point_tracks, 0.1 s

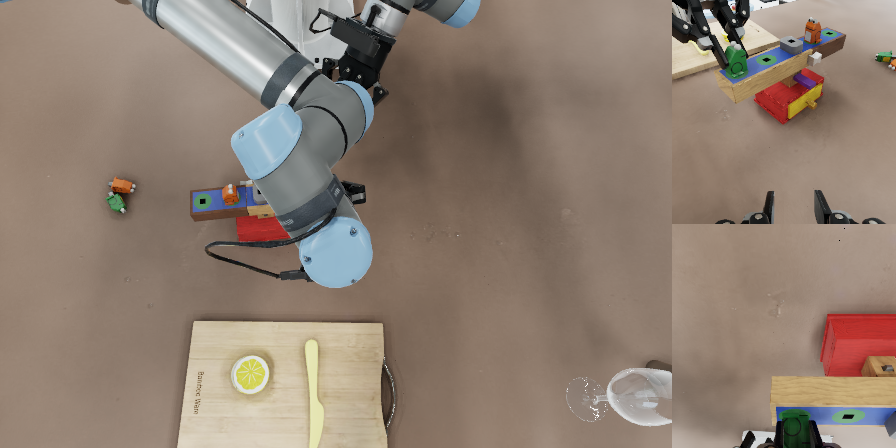R -28 -62 757, -10 -30 95, -99 11 -7, 24. L 2 -207 869, -42 80 44, -82 -54 20, 38. Camera 803, 4 -39 -92
0: (324.3, 206.0, 0.643)
1: (332.1, 185.7, 0.758)
2: (306.2, 188.4, 0.755)
10: (364.5, 57.7, 0.816)
11: (324.7, 109.7, 0.874)
12: (349.1, 124.4, 0.863)

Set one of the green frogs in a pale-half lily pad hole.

0: (324.2, 206.3, 0.644)
1: (325.0, 186.7, 0.758)
2: (313.2, 187.9, 0.757)
10: (364.6, 57.8, 0.816)
11: (324.8, 109.8, 0.874)
12: (349.0, 124.4, 0.863)
